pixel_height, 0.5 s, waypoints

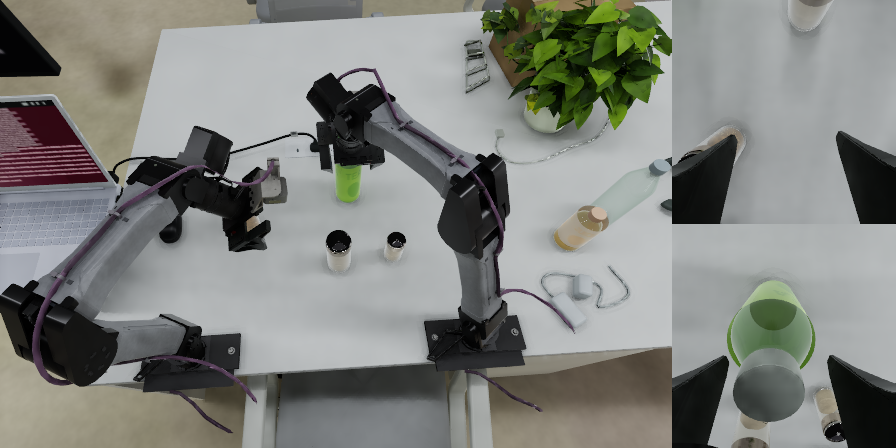R 23 698 521, 1 89 45, 100 -4 7, 87. L -164 678 354, 63 77 10, 18 -1 -98, 86. Camera 853, -1 88 47, 100 2 0

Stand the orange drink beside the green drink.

R360158217504501504501 L261226175500500500501
